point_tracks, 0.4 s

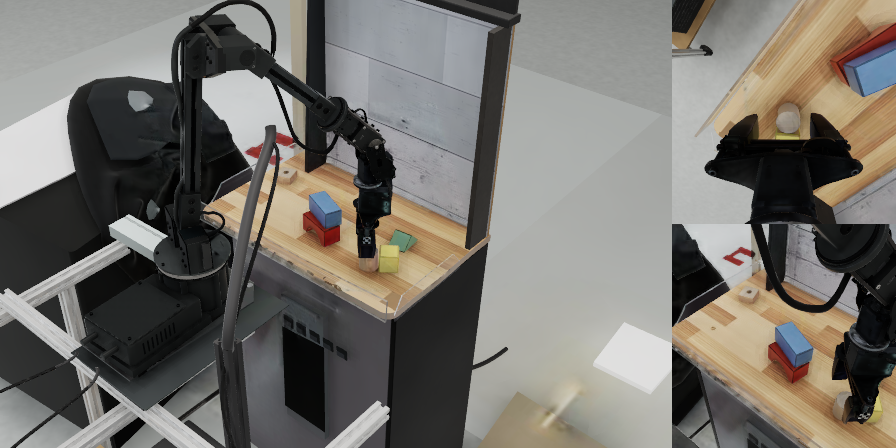R 40 20 1260, -3 83 56, 0 -56 83, 52. Camera 810, 0 -81 -59
0: (368.0, 166.3, 1.193)
1: (364.4, 252.5, 1.230)
2: (363.0, 224.4, 1.289)

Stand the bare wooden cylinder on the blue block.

0: (369.2, 175.5, 1.204)
1: (366.3, 260.6, 1.241)
2: (364.8, 232.1, 1.301)
